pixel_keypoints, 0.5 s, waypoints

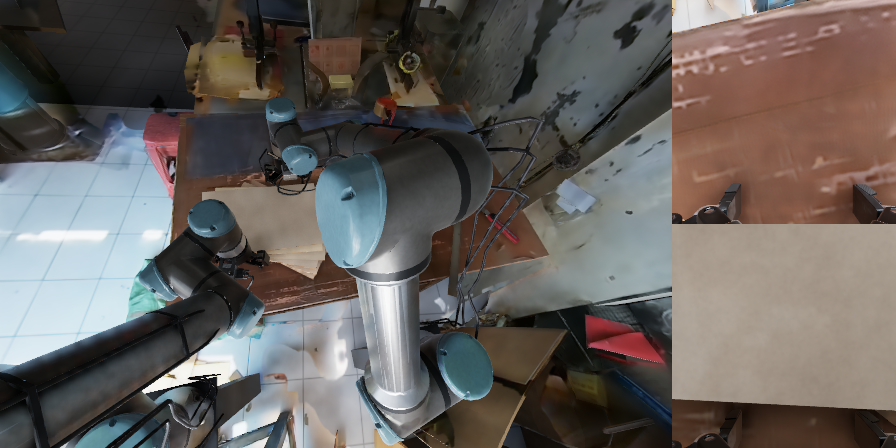R -166 -138 900, -10 47 88, -97 15 -19, 87. L -268 123 758, -10 44 89, -99 -7 -8, 88. Camera 757, 10 -45 -89

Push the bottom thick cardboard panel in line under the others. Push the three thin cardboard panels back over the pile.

R459414494477452487444445503 L396531508389545515423559501
